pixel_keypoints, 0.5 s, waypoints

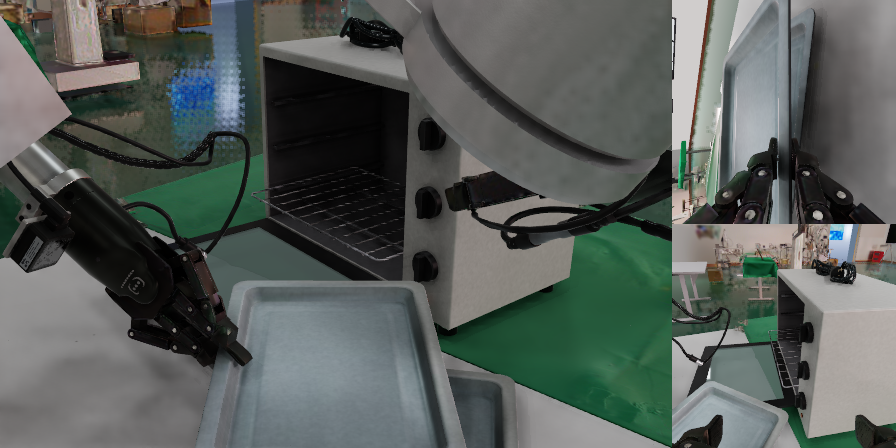R 149 -28 698, -41 14 90, 89 -18 43, 119. L -101 131 729, 75 65 -15, -58 75 31, 11. Camera 485, 0 -93 -38

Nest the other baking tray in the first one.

R747416500 L359614493435753477446733479
